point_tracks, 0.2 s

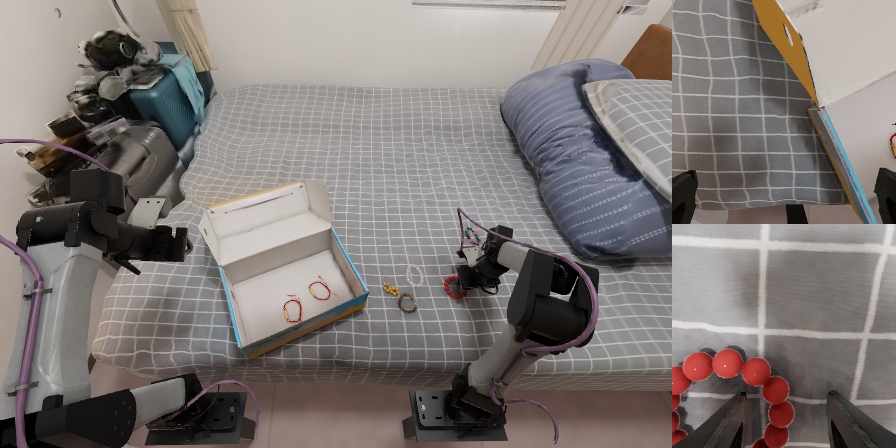R 405 185 878, -3 47 88, 100 -7 7, 40. L -367 51 613, -1 19 98, 100 1 1, 90. Camera 821, 1 -63 -78
0: (485.5, 271.0, 0.773)
1: (457.1, 284.5, 0.876)
2: (475.8, 282.9, 0.880)
10: (126.7, 240.0, 0.495)
11: (191.9, 247.8, 0.613)
12: (141.2, 247.3, 0.613)

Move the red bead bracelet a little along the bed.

0: (485.5, 271.0, 0.773)
1: (457.7, 284.4, 0.877)
2: (475.2, 283.0, 0.880)
10: (126.7, 239.9, 0.495)
11: (191.9, 247.7, 0.613)
12: (141.1, 247.3, 0.613)
